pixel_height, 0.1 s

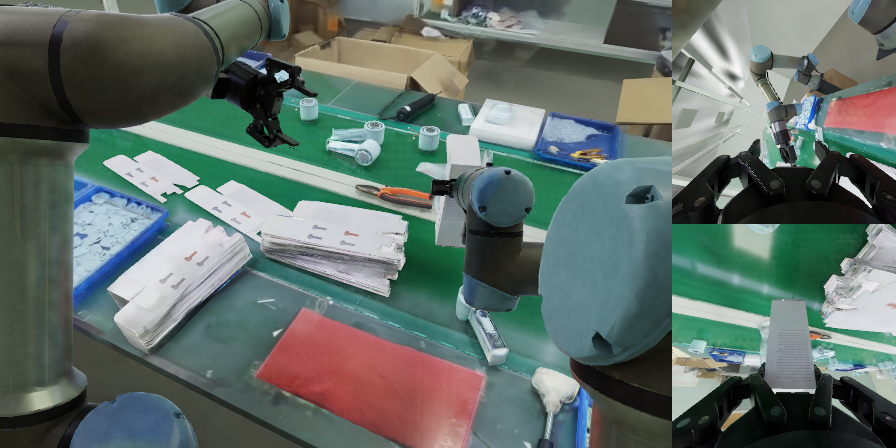R 246 529 749, 9 54 84, -99 0 11, 68. L -53 382 737, 78 16 -60, -34 92 -20, 87. Camera 729, 0 64 77, 100 0 0

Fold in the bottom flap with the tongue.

R460206155500500500460 L305121347500500500501
